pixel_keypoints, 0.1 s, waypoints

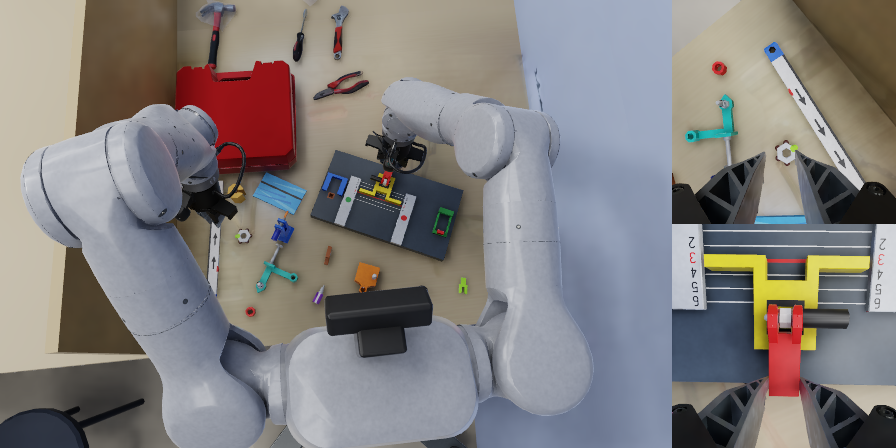R 140 -149 1102, -2 35 94, -94 -31 9, 19. L -257 -8 921, -2 55 84, -86 -44 26, 21. Camera 1057, 0 -30 -95

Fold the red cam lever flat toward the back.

R562376498565418498544408499 L367443500372488501389502499
